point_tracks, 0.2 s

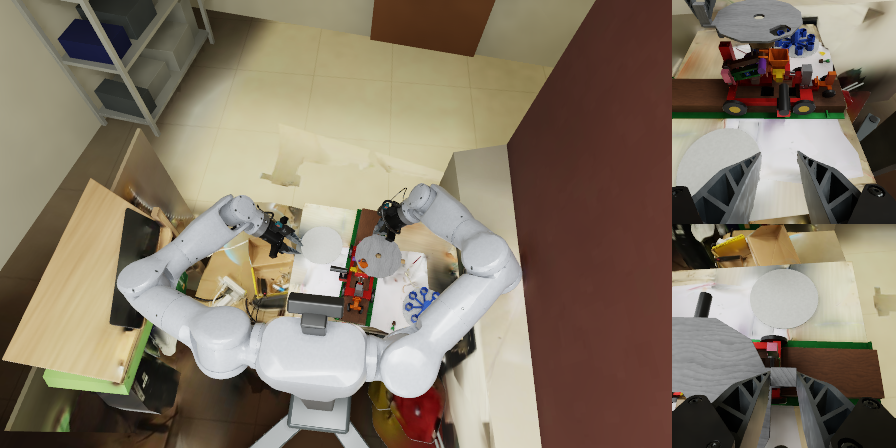R 137 19 1314, -51 32 80, 20 -86 48, 17. L -123 82 1277, 68 46 57, -19 86 -47, 28. Camera 1355, 2 -48 -88
0: (399.7, 217.7, 1.218)
1: (376.0, 234.4, 1.305)
2: (377.6, 224.9, 1.322)
10: (269.9, 232.8, 1.209)
11: (296.7, 255.8, 1.266)
12: (300.1, 242.7, 1.288)

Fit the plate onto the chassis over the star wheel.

0: (399.8, 217.9, 1.220)
1: (376.6, 232.4, 1.311)
2: (377.5, 227.3, 1.321)
10: (269.9, 232.9, 1.209)
11: (296.7, 255.9, 1.266)
12: (300.1, 242.7, 1.288)
